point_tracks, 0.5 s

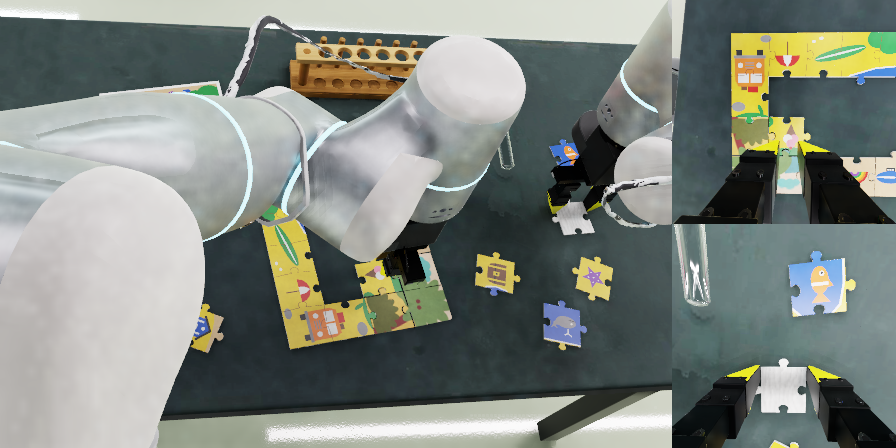R 369 -30 1050, -15 48 86, 98 -7 20, 51. L 70 49 910, -14 48 87, -23 -87 44, 17. Camera 850, 15 -48 -86
0: (611.3, 161.4, 0.946)
1: (552.0, 206.3, 1.042)
2: (593.4, 203.3, 1.057)
10: (408.9, 217.0, 0.806)
11: (384.2, 248.5, 0.918)
12: (391.5, 272.6, 0.902)

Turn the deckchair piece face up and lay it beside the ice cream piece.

0: (615.9, 154.5, 0.936)
1: (557.7, 200.4, 1.033)
2: (595.5, 197.6, 1.046)
10: (384.2, 208.8, 0.788)
11: (387.2, 240.4, 0.902)
12: (391.5, 264.6, 0.885)
